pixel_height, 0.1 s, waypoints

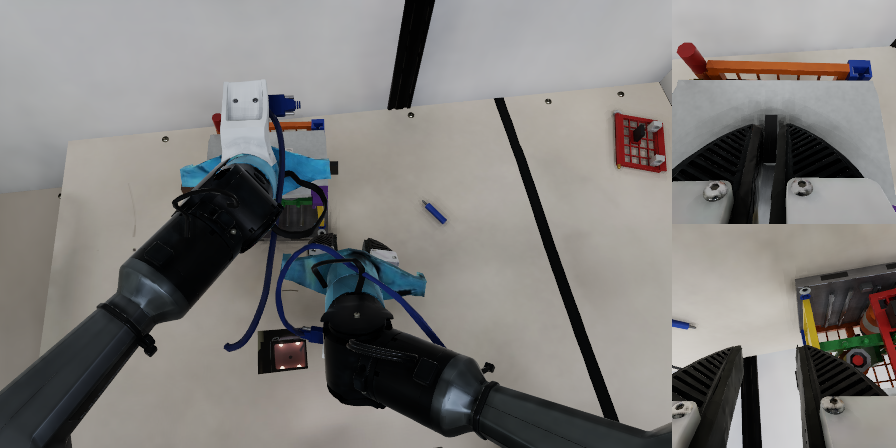R 18 574 231, 0 73 68, -99 -10 11, 35. L -93 523 334, -3 74 67, 100 0 5, 8. Camera 686, 0 91 42, 100 0 0

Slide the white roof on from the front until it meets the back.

R298251092509476491503 L265160163500501499492
